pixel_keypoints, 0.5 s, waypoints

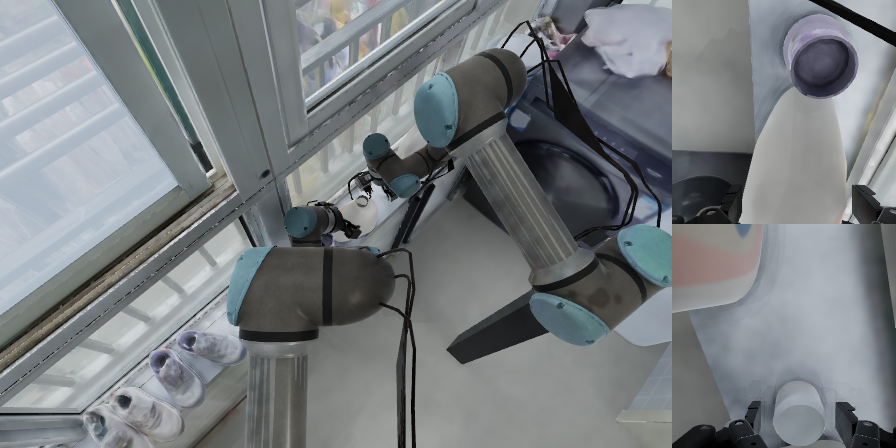R 173 -117 1385, 21 32 92, -47 -79 38, 64. L 33 -14 1227, 39 -3 92, -73 -61 30, 88. Camera 1220, 0 -43 -90

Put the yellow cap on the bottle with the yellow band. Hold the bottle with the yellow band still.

R546428503551454512548446494 L496494504506487497517500511
